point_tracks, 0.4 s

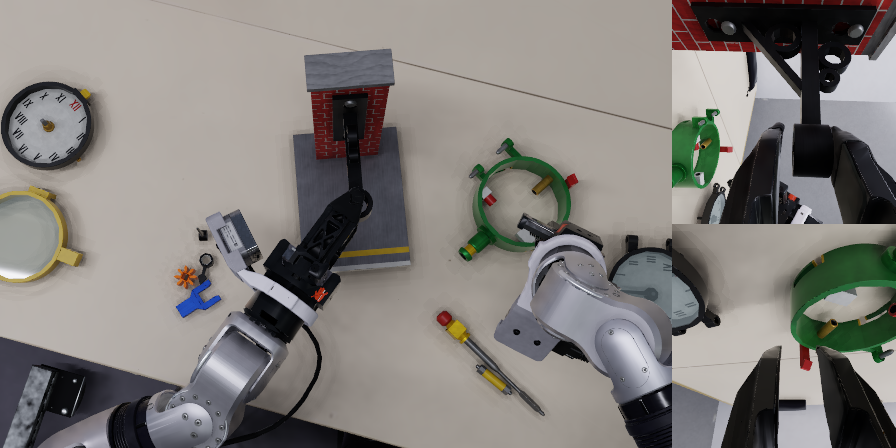R 220 14 786, 22 -25 94, -89 -45 9, 21. L 15 -18 709, 57 -80 19, 0 -22 -97, 24. Camera 848, 0 -20 -98
0: (568.7, 277.3, 0.674)
1: (582.3, 247.5, 0.785)
2: (543.7, 228.5, 0.788)
10: (273.6, 316.5, 0.687)
11: (354.3, 196.7, 0.687)
12: (353.2, 209.4, 0.731)

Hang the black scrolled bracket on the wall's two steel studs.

0: (568.6, 273.5, 0.681)
1: (582.5, 244.7, 0.792)
2: (544.7, 226.0, 0.796)
10: (273.5, 316.7, 0.687)
11: (355.1, 195.5, 0.681)
12: (353.5, 211.4, 0.736)
